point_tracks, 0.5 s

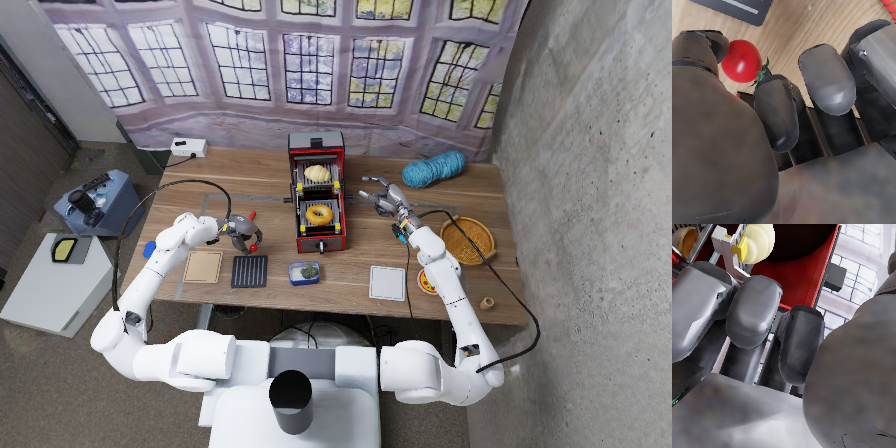R 86 -110 1226, -98 -20 6, -17 57 -80, 71, tips -53 -125 238, -52 -212 238, -15 -137 142, 7 -135 145, 23 -142 130. L -293 86 1373, 3 69 73, 37 -68 63, 25, tips -35 148 229, -37 187 232, -12 139 145, 10 140 147, 28 145 133. Camera 1350, 2 -52 -86
0: (401.2, 196.5, 1.218)
1: (365.0, 182.1, 1.262)
2: (361.7, 196.5, 1.190)
3: (-0.053, -0.125, 0.238)
4: (-0.052, -0.212, 0.238)
5: (-0.015, -0.137, 0.142)
6: (0.007, -0.135, 0.145)
7: (0.023, -0.142, 0.130)
10: (245.6, 225.2, 1.286)
11: (255.7, 244.0, 1.387)
12: (249.2, 253.4, 1.358)
13: (-0.035, 0.148, 0.229)
14: (-0.037, 0.187, 0.232)
15: (-0.012, 0.139, 0.145)
16: (0.010, 0.140, 0.147)
17: (0.028, 0.145, 0.133)

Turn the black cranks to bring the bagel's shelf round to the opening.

0: (399.6, 199.3, 1.263)
1: (364.7, 185.1, 1.307)
2: (362.2, 196.0, 1.228)
10: (257.1, 228.5, 1.284)
11: (263.9, 250.5, 1.376)
12: (260.7, 254.4, 1.363)
14: (-0.037, 0.186, 0.232)
